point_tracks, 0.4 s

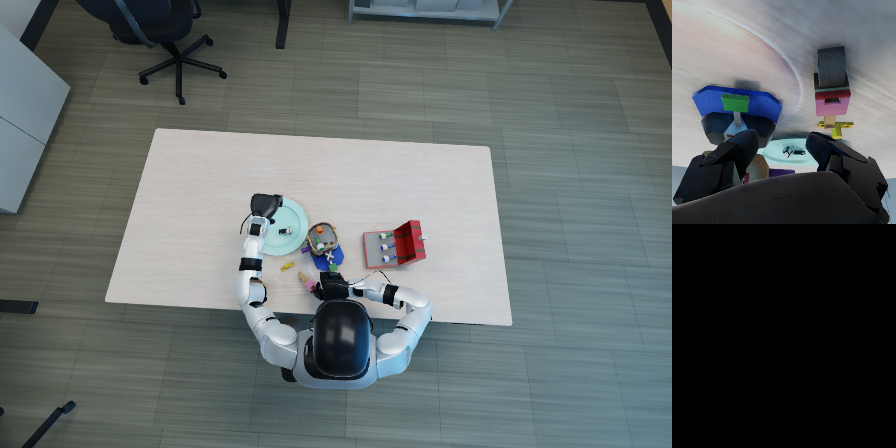R -40 198 1043, -38 -32 87, -83 53 -17, 39, tips -10 58 131, -12 104 130, -47 41 57. L -208 -40 1024, 4 17 98, 36 -92 14, 44, tips 5 57 124, 5 110 131, 45 46 56. Camera 1132, 1 -32 -95
0: (337.9, 298.7, 0.939)
1: (331.8, 275.6, 1.048)
2: (317.6, 285.0, 1.038)
3: (-0.010, 0.058, 0.131)
4: (-0.012, 0.104, 0.130)
5: (-0.047, 0.041, 0.057)
10: (266.4, 204.3, 0.906)
11: (279.6, 204.0, 1.029)
12: (272.4, 221.0, 1.019)
13: (0.005, 0.057, 0.124)
14: (0.005, 0.110, 0.131)
15: (0.045, 0.046, 0.056)

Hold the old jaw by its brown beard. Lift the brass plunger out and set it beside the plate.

0: (342.6, 293.5, 0.932)
1: (338.1, 268.0, 1.038)
2: (321.1, 277.0, 1.028)
10: (284.9, 206.5, 0.892)
11: (299.0, 208.7, 1.014)
12: (285.3, 224.5, 1.003)
13: (0.005, 0.058, 0.124)
14: (0.005, 0.110, 0.130)
